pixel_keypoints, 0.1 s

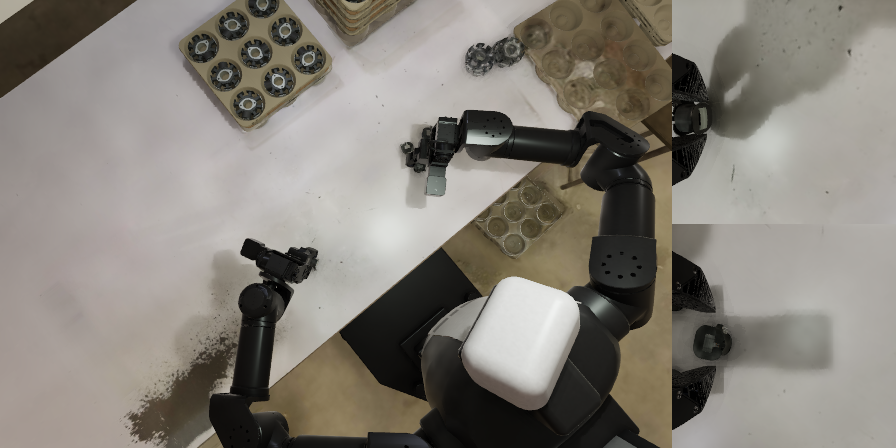R 256 -172 1135, 0 11 99, -99 -12 2, 51. L -71 112 1113, 23 4 97, 37 -93 -5, 29. Camera 1141, 0 -11 -99

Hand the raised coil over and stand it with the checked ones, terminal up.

R595395490598414491571410491 L462561491478548493473566492
